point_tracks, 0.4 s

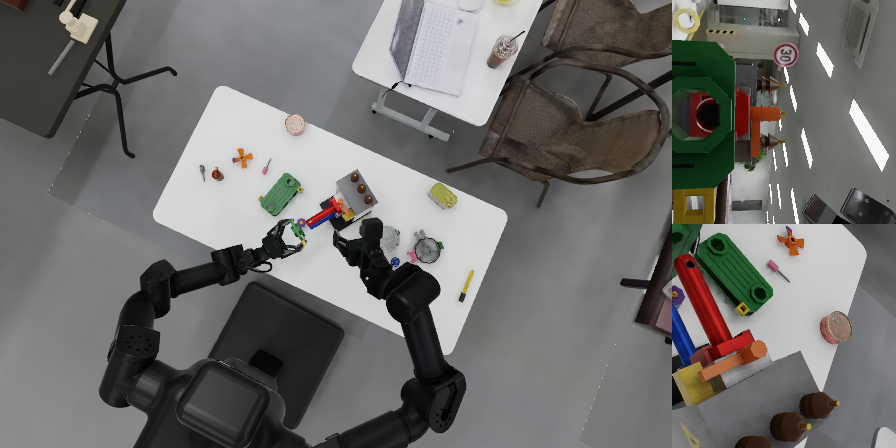R 36 23 1080, -32 -51 80, 95 -15 28, 69. L -121 21 1232, 82 -53 -21, 52 85 -9, 76. Camera 1383, 0 -10 -100
0: (364.6, 256.5, 0.985)
1: (333.8, 234.5, 1.068)
2: (363.2, 229.5, 1.093)
10: (269.9, 249.4, 1.257)
11: (306.5, 243.1, 1.227)
12: (291.4, 217.9, 1.236)

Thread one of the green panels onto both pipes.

0: (364.7, 256.4, 0.985)
1: (333.9, 234.4, 1.068)
2: (363.3, 229.5, 1.093)
10: (273.3, 246.9, 1.255)
11: (309.0, 239.1, 1.225)
12: (295.6, 216.9, 1.232)
